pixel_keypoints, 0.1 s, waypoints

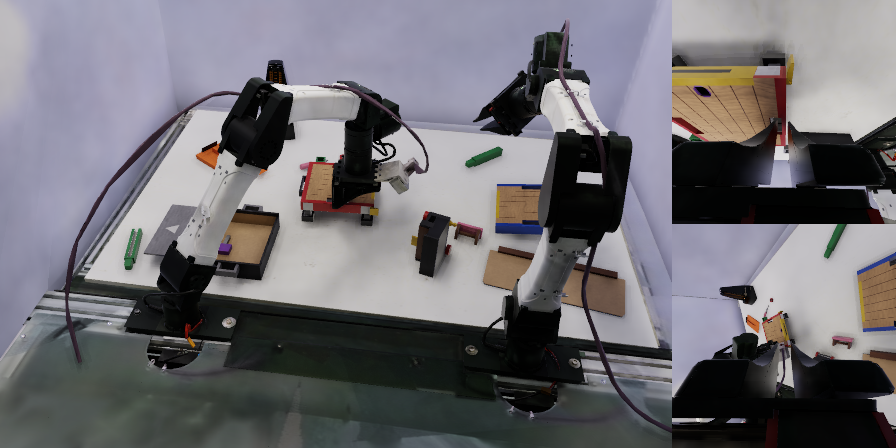R 292 -202 1196, -24 -5 97, 64 75 20, 18. L 9 -49 1325, 0 77 63, -10 63 -77, 15. Camera 863, 0 -77 -63

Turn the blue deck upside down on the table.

R679342515652357520663385510 L503384486502460490504448486
